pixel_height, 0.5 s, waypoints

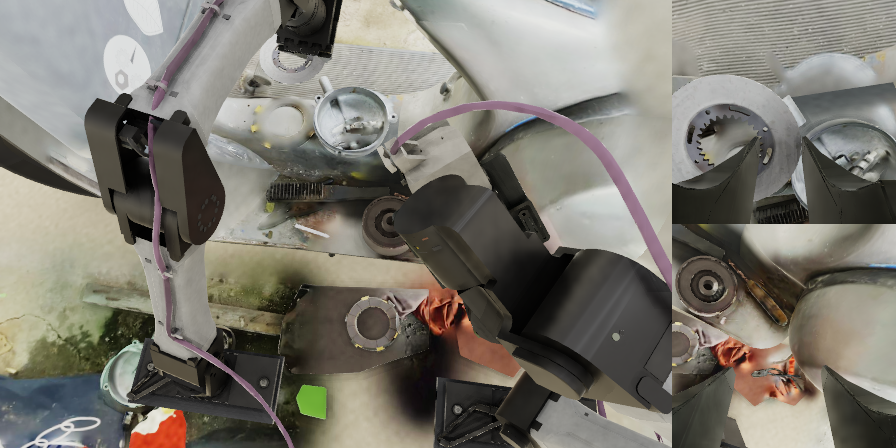R 121 482 191, -2 64 77, 85 -40 35, 65. L -64 571 518, 14 83 54, 97 1 -26, 31. Camera 736, -5 93 37, 100 6 0

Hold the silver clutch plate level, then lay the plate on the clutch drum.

R434231233532469470490 L313116166491474500469
